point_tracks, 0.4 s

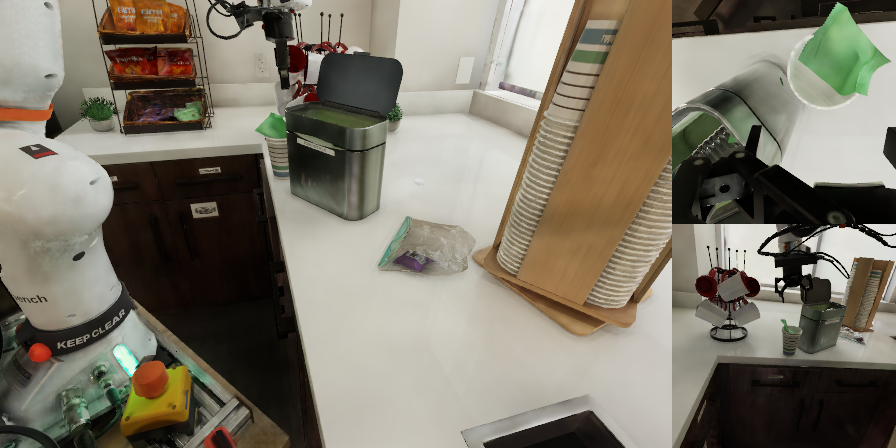R -130 -349 848, 7 93 35, -16 -34 93, 89. Camera 406, 2 -84 -54
0: (279.8, 36.9, 0.807)
1: (286.0, 88.4, 0.798)
2: (285.5, 90.3, 0.899)

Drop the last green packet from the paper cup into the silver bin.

0: (276.0, 41.2, 0.852)
1: (275.3, 87.9, 0.831)
2: (283.4, 93.0, 0.936)
